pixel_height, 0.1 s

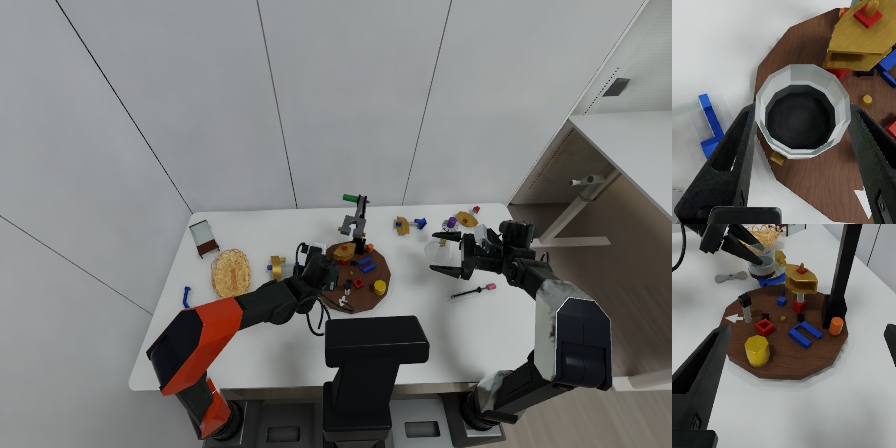R 237 618 394, -95 11 28, 28 -2 96, 91. L -55 702 402, 17 61 78, 98 1 -22, 50. Camera 831, -2 79 62, 100 2 0

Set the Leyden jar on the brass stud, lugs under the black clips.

R436251213500500500501 L333269114500503500458
